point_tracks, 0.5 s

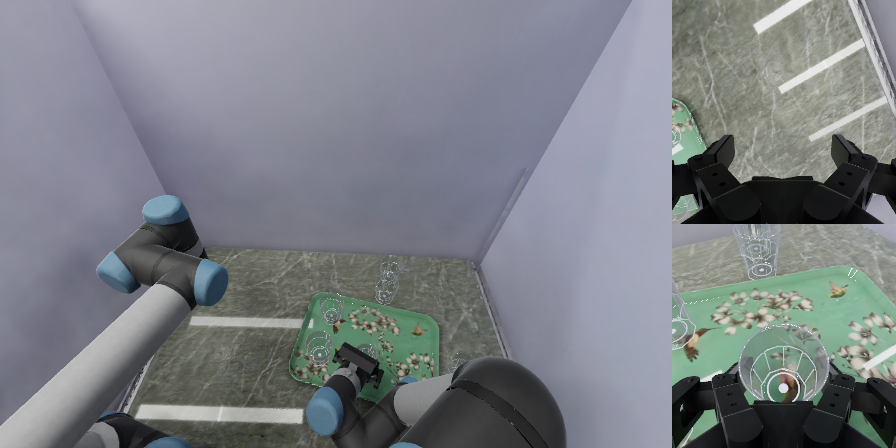R 84 387 875, 38 2 93, 86 37 -36, 56. L -349 175 814, -1 71 71, -86 -37 36, 85. Camera 980, 1 -71 -71
0: (351.3, 376.5, 0.764)
1: (353.5, 351.0, 0.889)
2: (377.1, 364.9, 0.862)
10: (191.6, 261.4, 0.729)
11: (192.8, 280.5, 0.833)
12: (220.1, 298.1, 0.795)

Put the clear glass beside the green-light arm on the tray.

0: (351.0, 380.0, 0.782)
1: (355.7, 356.1, 0.904)
2: (373.8, 366.9, 0.882)
10: (191.6, 261.4, 0.729)
11: (192.8, 280.5, 0.833)
12: (220.2, 298.1, 0.795)
